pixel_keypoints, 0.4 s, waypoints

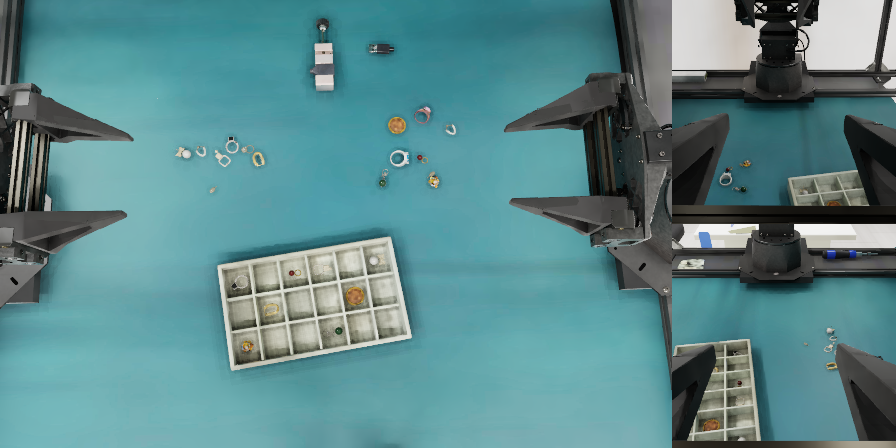R 169 -55 541, -100 3 8, -1 -98 20, 64. L -196 -42 511, 100 -1 -3, 1 98 -20, 64. Camera 794, 0 -20 -98

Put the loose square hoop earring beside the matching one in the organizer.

L164421499306491546306352523
